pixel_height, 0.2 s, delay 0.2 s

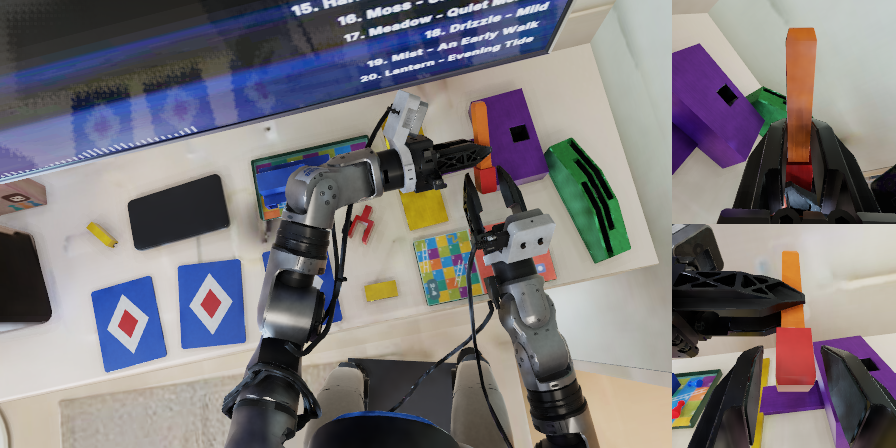R 100 743 193, -26 -3 97, 95 17 26, 37. L 93 721 224, 96 17 24, 27 -83 -48, 14. Camera 850, -11 98 18, 99 12 0

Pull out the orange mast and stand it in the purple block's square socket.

R489192106500500500503 L480148129501499500486
